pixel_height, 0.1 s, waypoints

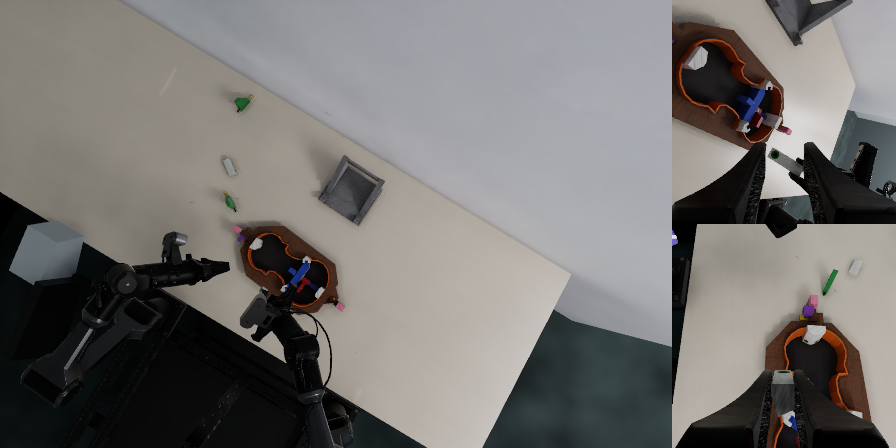R -190 1093 -94, -50 74 45, 59 -9 80, 15. L -290 1050 -18, 76 64 11, 64 -77 7, 29. Camera 1314, -1 100 8, 100 1 0

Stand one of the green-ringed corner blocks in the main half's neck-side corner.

R262281171473526491485 L209256264538515515500
